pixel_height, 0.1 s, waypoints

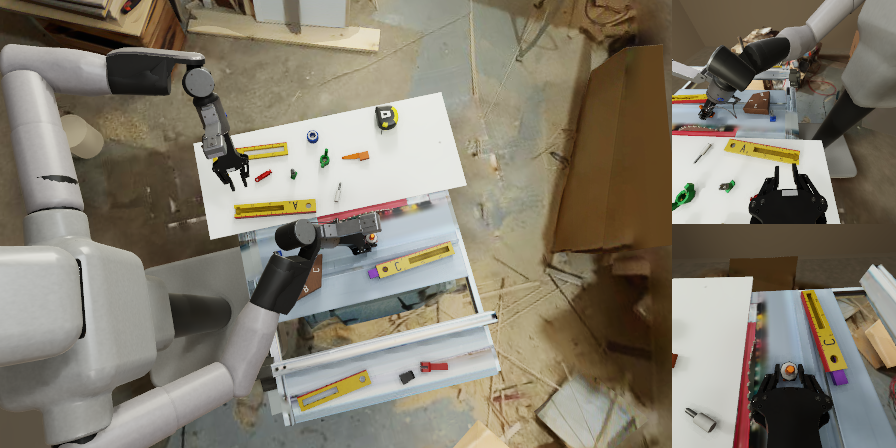R 90 1118 177, 70 71 9, 12 0 -99, 33. L -246 1030 301, 20 70 -68, -96 -1 -28, 24. Camera 1135, 0 98 19, 100 0 0

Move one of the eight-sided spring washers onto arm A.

R371237032499500499467 L238184104500500500502
